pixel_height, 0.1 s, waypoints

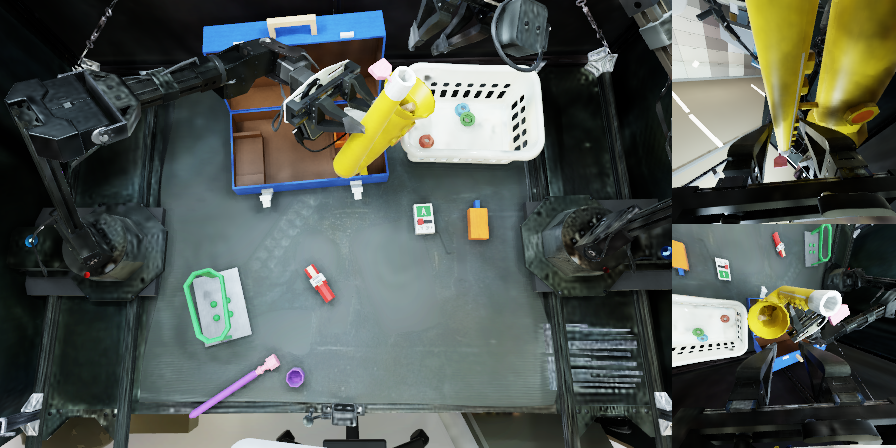R 111 491 358, -48 85 -22, -85 -51 -12, 32. L 37 567 286, 76 -14 -64, 64 32 70, 39. Camera 860, -2 98 22, 100 2 0

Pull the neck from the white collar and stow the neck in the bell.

R427033418489527506501 L369121292500501500490
